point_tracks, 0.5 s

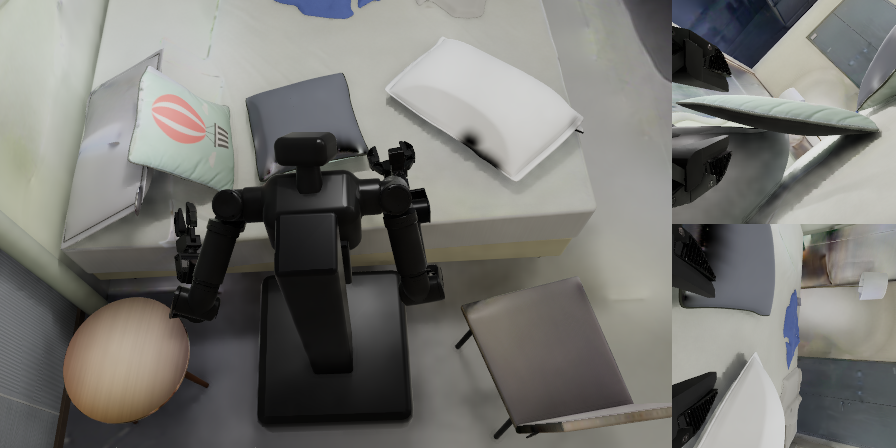R 175 -282 2087, -15 -74 66, 98 -19 0, 82. L -531 -59 2103, -19 -94 28, -61 33 72, 54. Camera 1953, -6 -45 -89
0: (393.9, 166.1, 2.008)
1: (372.2, 145.5, 2.087)
2: (401.1, 139.8, 2.087)
10: (187.9, 239.6, 2.070)
11: (179.4, 210.7, 2.129)
12: (188.4, 203.2, 2.076)

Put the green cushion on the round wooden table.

10: (187.2, 237.8, 2.066)
11: (178.9, 209.9, 2.131)
12: (190.6, 202.0, 2.086)
